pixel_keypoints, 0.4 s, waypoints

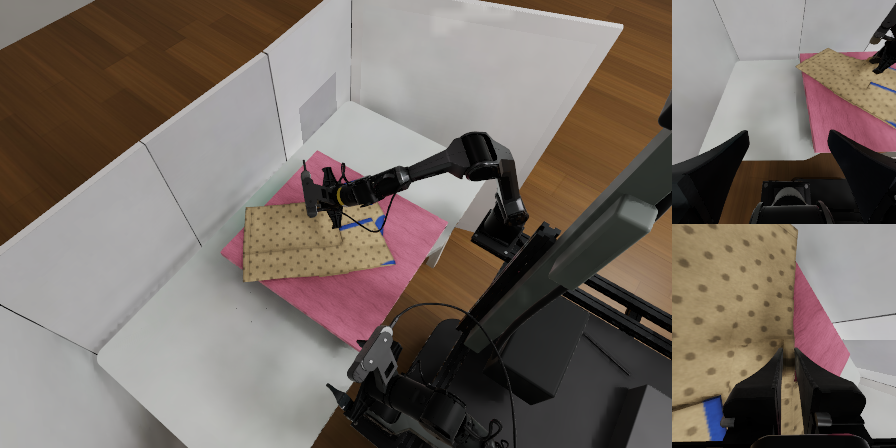R -46 -63 1163, -47 9 88, -17 -99 1, 12. L 25 284 826, -63 -6 77, 59 -69 43, 100. Camera 1116, 0 -51 -86

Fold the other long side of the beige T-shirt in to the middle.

R510485406487499412485488412 L556745500
